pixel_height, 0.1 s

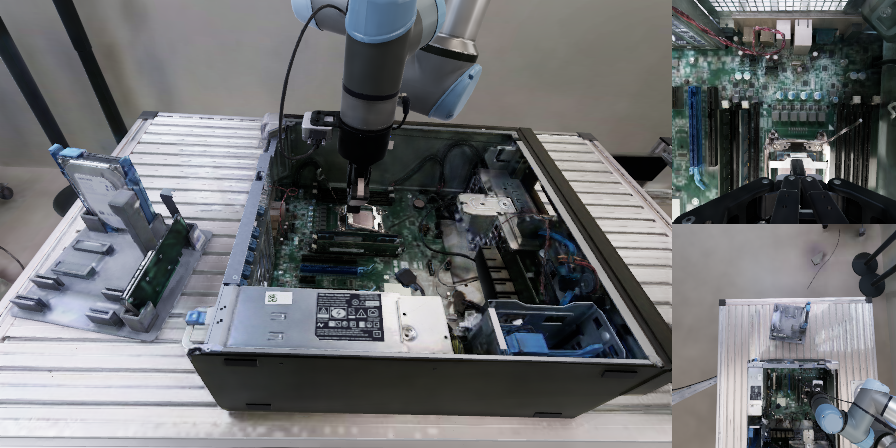R 56 413 440, 0 100 0, 2 0 100, 0. Camera 476, 4 72 69, 100 -6 0

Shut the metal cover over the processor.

R352209056500500500501
